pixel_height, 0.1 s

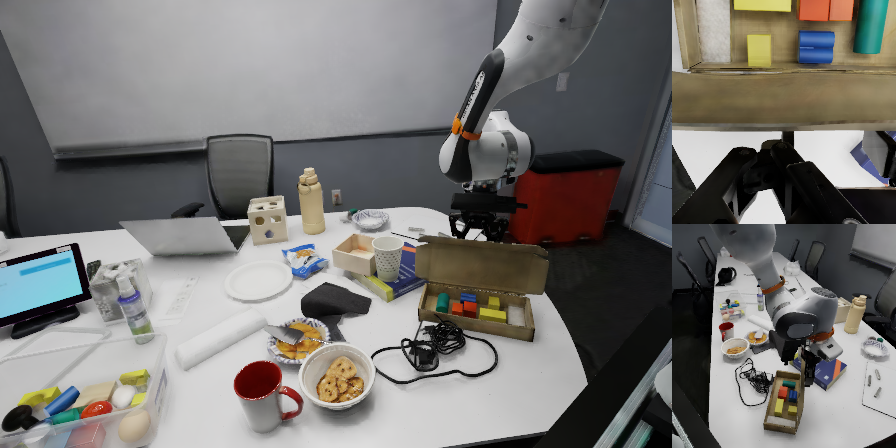R 328 461 789, 0 100 0, -93 0 36, 54. Camera 615, -3 42 91, 100 8 0

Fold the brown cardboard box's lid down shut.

R477266143500501499499
